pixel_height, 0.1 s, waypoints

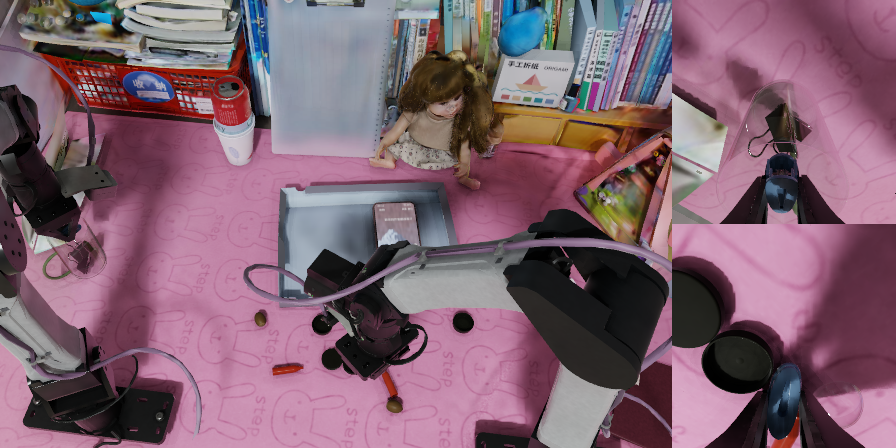R 57 818 329, 1 100 -1, 77 0 64, 16. L -421 733 511, -1 100 0, 63 0 -78, 15. Camera 834, 0 81 58, 100 0 0

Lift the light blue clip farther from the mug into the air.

R374363018500509501490 L068235090499500500485
